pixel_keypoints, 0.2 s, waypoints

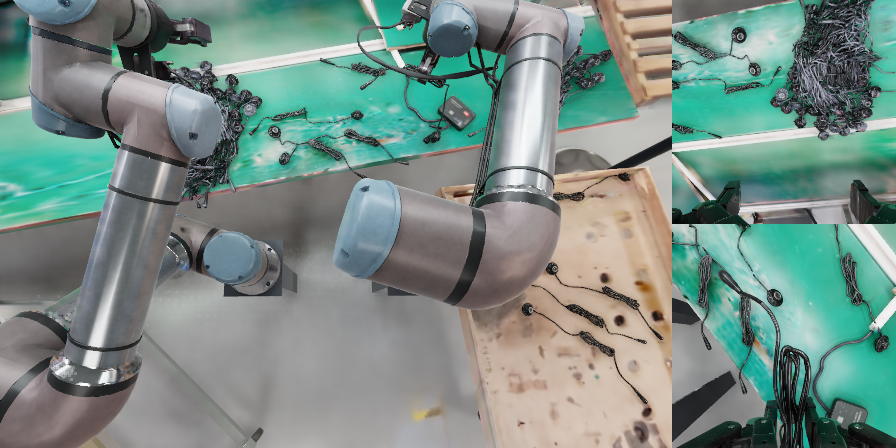R 215 -360 825, -1 24 97, 46 -86 22, 25. L -291 -340 639, 0 -31 95, -100 2 1, 88. Camera 986, 0 -23 -97

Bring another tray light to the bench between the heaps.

R557216579547273573551265565
